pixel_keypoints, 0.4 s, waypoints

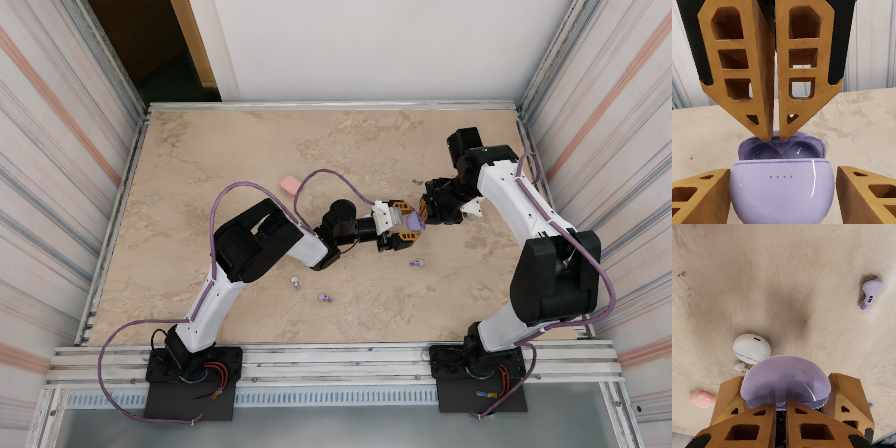R 200 -19 932, -37 37 85, 11 93 -36, 3. L 178 -3 958, 98 -15 11, 18 92 -34, 49. Camera 939, 0 -49 -87

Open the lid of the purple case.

R628456497593484497594493500 L526508498578505505575489489
